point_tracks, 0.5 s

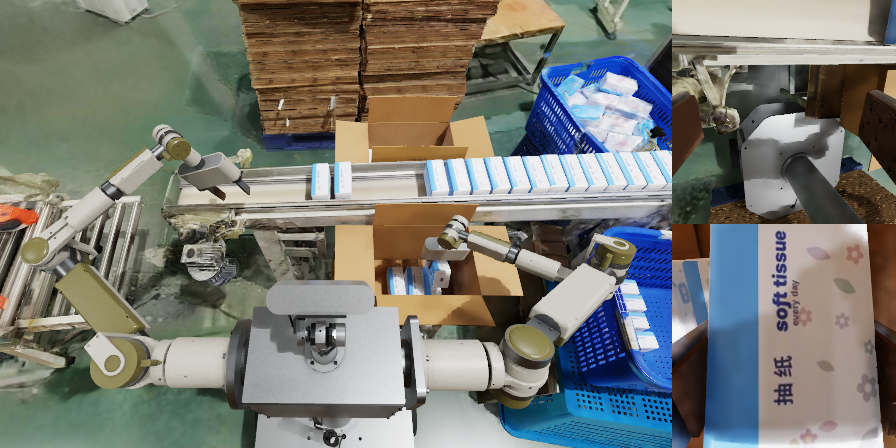R 374 150 1370, 2 51 86, 100 0 -3, 55. L -317 -98 1169, 35 40 85, 94 -18 -30, 83. Camera 1091, -2 -52 -86
0: (445.6, 250.0, 1.267)
1: (427.7, 264.8, 1.371)
2: (448.4, 264.8, 1.370)
10: (210.3, 172.9, 1.067)
11: (248.9, 189.2, 1.154)
12: (220.7, 195.8, 1.185)

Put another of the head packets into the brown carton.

0: (445.6, 250.0, 1.267)
1: (423.8, 264.7, 1.372)
2: (452.3, 264.9, 1.369)
10: (210.2, 172.8, 1.067)
11: (248.9, 189.1, 1.154)
12: (220.5, 195.8, 1.185)
